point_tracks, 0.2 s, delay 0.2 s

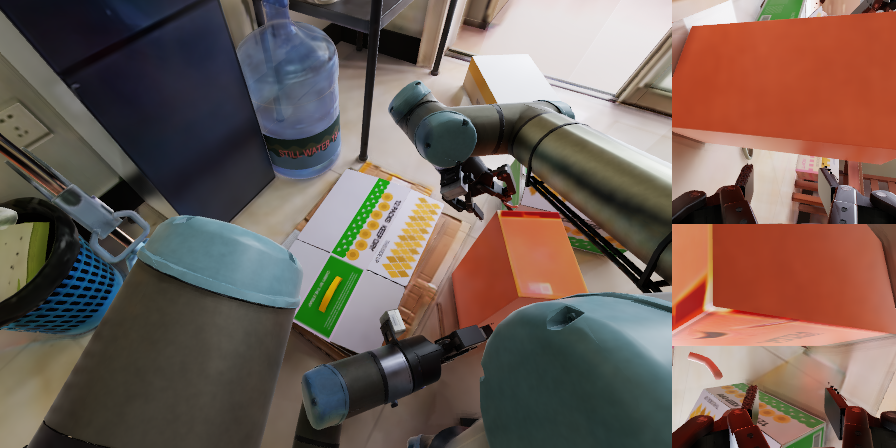R 340 -29 645, 69 61 39, -65 28 71, 57. L 257 205 540, 92 -14 37, 20 -62 -76, 56. Camera 761, -4 -53 -85
0: (465.2, 172.8, 0.598)
1: (513.5, 204.5, 0.618)
2: (476.9, 215.8, 0.672)
10: (424.5, 358.3, 0.496)
11: (491.1, 330.3, 0.512)
12: (467.4, 344.5, 0.569)

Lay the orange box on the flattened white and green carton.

0: (453.9, 193.9, 0.663)
1: (506.2, 220.0, 0.656)
2: (476.1, 233.8, 0.714)
10: (465.6, 365.3, 0.512)
11: (531.8, 341.5, 0.523)
12: (501.2, 348.3, 0.587)
